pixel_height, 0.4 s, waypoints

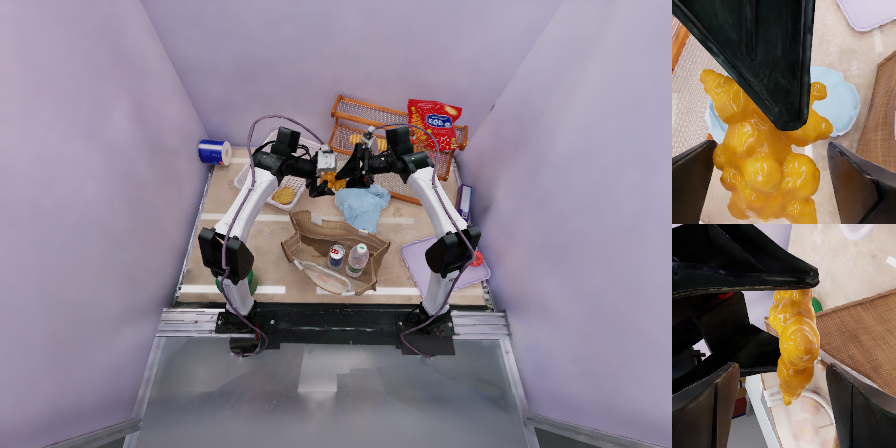R 54 664 494, -91 39 13, 41 90 17, 60. L 22 682 502, 91 40 9, 0 22 -98, 75. Camera 967, 4 89 45, 100 -5 0

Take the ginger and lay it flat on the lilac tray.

R339178295503503499499 L333181288500502499461
